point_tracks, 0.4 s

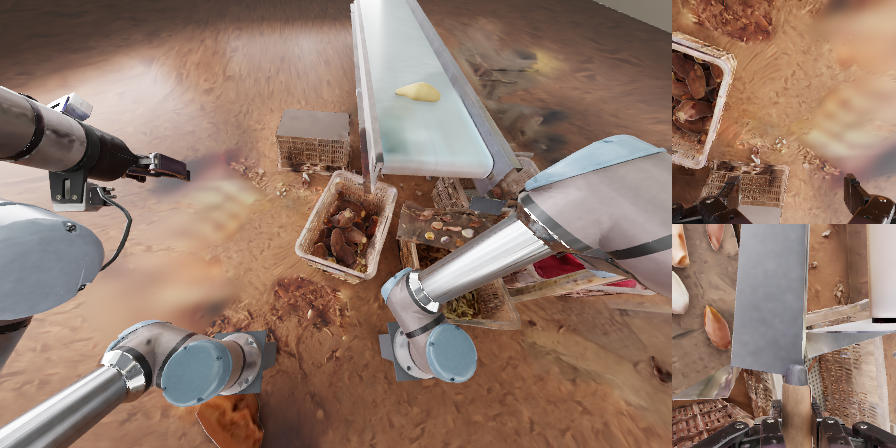R 746 -86 839, 11 -4 99, 15 -99 -6, 26. L -367 -103 434, -3 2 100, -100 1 -3, 87. Camera 812, 3 -49 -87
0: (539.7, 201.6, 0.720)
1: (512.8, 208.9, 0.841)
2: (514.9, 198.1, 0.838)
10: (104.3, 157.3, 0.314)
11: (141.2, 176.7, 0.432)
12: (192.0, 176.6, 0.435)

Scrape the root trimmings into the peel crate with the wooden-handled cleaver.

0: (536.1, 207.7, 0.746)
1: (511.5, 209.7, 0.865)
2: (512.7, 205.1, 0.863)
